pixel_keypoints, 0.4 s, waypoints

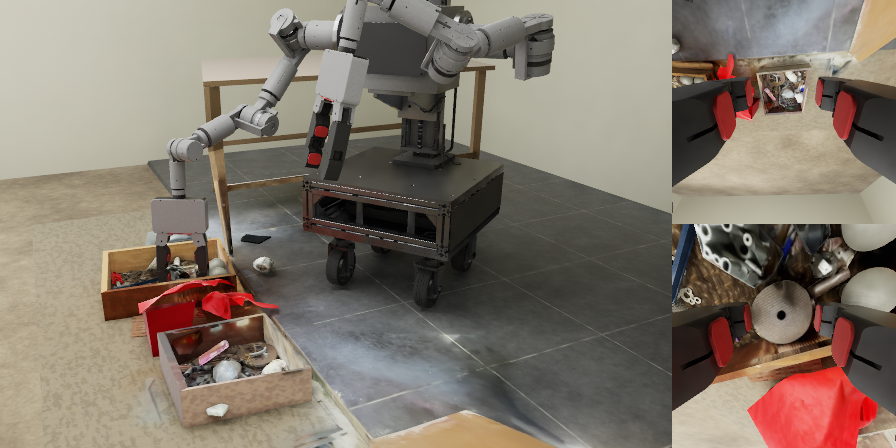R -512 193 2094, 0 97 24, 100 1 -2, 106. L -39 -140 1563, -22 95 24, 34 31 -89, 106. Base. Camera 949, 0 -94 -34

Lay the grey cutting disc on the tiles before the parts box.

R347536500331587500367588500 B500500500
